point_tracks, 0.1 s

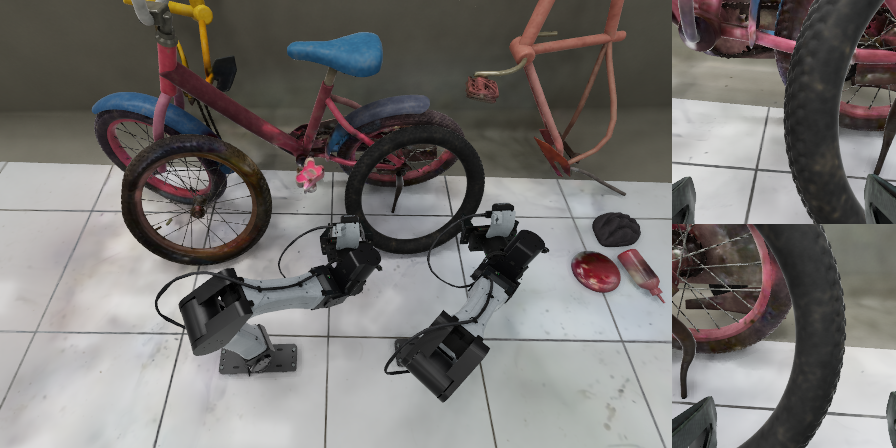R 376 -19 913, -5 -71 70, 100 -8 0, 84. L 25 8 915, -4 -72 70, 100 -8 -2, 82. Camera 980, 0 -53 -85
0: (497.8, 252.0, 0.828)
1: (460.6, 218.3, 0.913)
2: (500.3, 215.2, 0.912)
10: (348.5, 263.5, 0.831)
11: (365.0, 225.4, 0.913)
12: (326.0, 228.6, 0.916)

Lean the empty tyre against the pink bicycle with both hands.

done
